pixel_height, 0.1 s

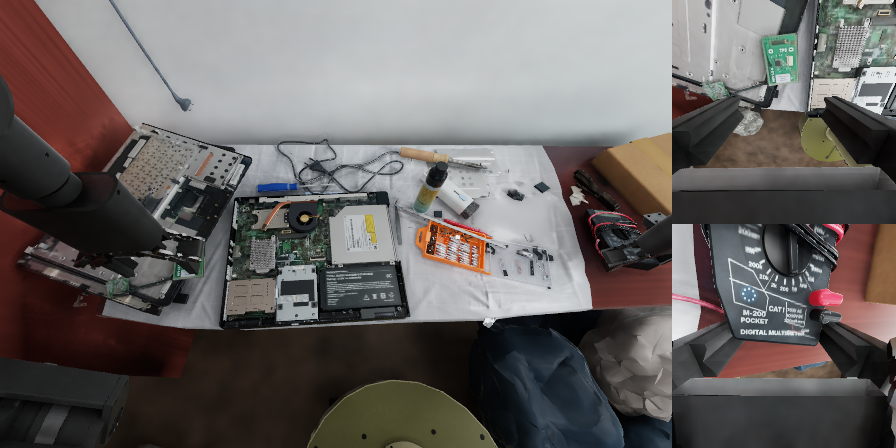R 606 533 211, 27 96 2, 96 -27 8, 74. L -248 424 150, -1 100 -1, 100 1 6, 78. Camera 555, 2 88 48, 100 -2 0

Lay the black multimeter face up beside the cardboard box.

R632263021500500501504 L165269131500500500500
